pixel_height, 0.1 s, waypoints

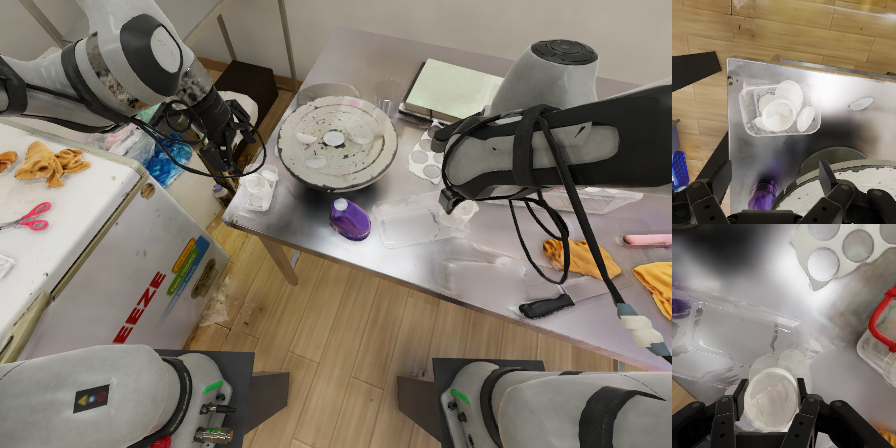R 258 572 326, 0 100 0, 89 0 46, 54. L -215 530 427, 27 96 -6, 21 0 98, 89. Camera 688, -2 90 44, 100 2 0

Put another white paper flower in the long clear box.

R453204113500502501460 L247159158500500501501
